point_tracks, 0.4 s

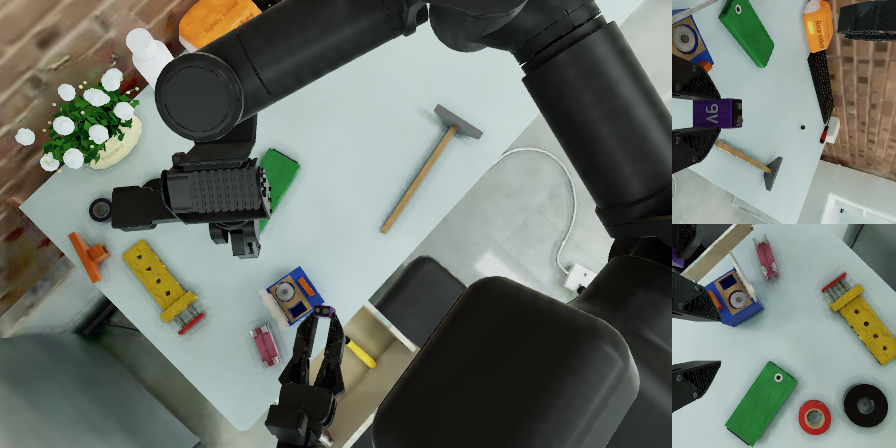R -125 5 762, -1 21 98, -7 -98 21, 37. L -18 153 828, 18 -85 50, 98 8 -20, 26. Camera 998, 0 -17 -99
0: (235.8, 208.0, 0.645)
1: (250.7, 247.1, 0.756)
2: (249.4, 208.5, 0.768)
10: (309.1, 397.7, 0.769)
11: (338.7, 322.4, 0.823)
12: (310.2, 318.9, 0.833)

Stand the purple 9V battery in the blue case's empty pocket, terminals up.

0: (235.7, 207.9, 0.645)
1: (250.6, 247.0, 0.756)
2: (249.3, 208.6, 0.768)
10: (291.4, 369.5, 0.768)
11: (307.9, 293.5, 0.826)
12: (295.4, 292.9, 0.828)
